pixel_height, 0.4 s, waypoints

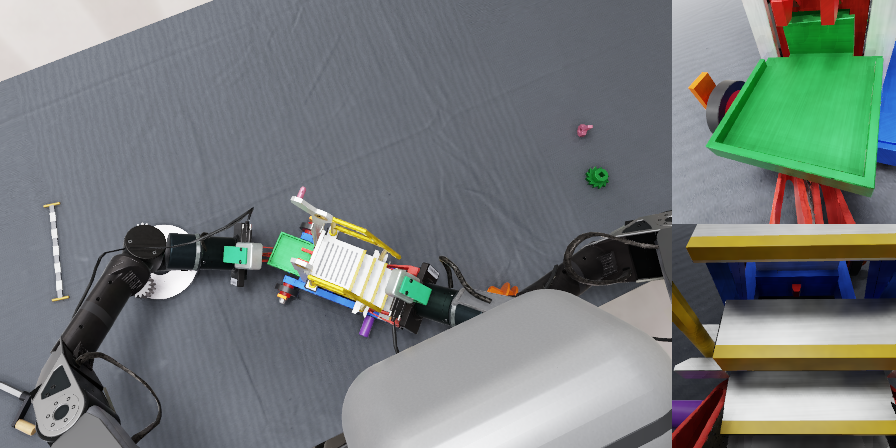R 80 874 94, -78 55 30, 37 1 93, 72. L -101 896 158, 90 43 3, -6 19 -98, 0. Camera 923, 0 97 23, 100 0 0

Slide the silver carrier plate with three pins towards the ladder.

R383290048500500500460 L278253027500502499500
